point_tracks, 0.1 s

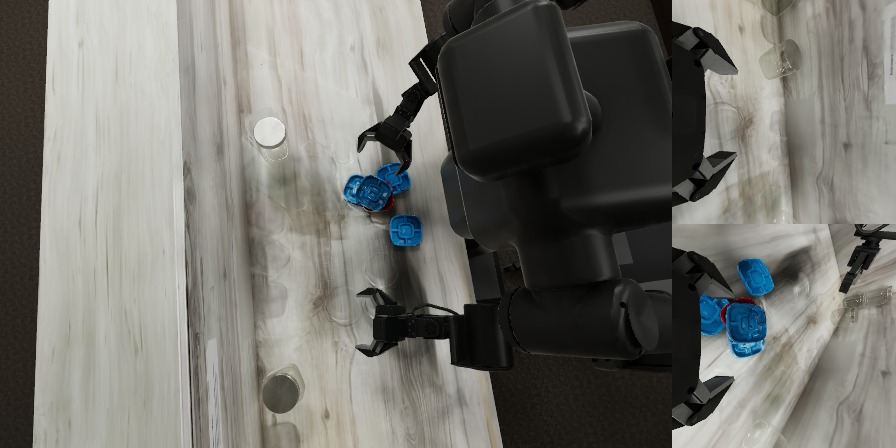R 105 -153 975, -41 72 57, -83 -55 9, 107. L 42 226 858, -80 10 59, 2 -98 18, 107. Camera 1024, 0 -19 -98
0: (397.9, 128.0, 0.907)
1: (395.3, 179.6, 0.969)
2: (355.4, 154.3, 0.981)
10: (399.9, 323.7, 0.787)
11: (354.1, 292.9, 0.870)
12: (353.6, 348.4, 0.846)

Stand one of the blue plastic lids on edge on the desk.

0: (399.1, 131.6, 0.907)
1: (398.8, 182.8, 0.969)
2: (357.6, 159.5, 0.981)
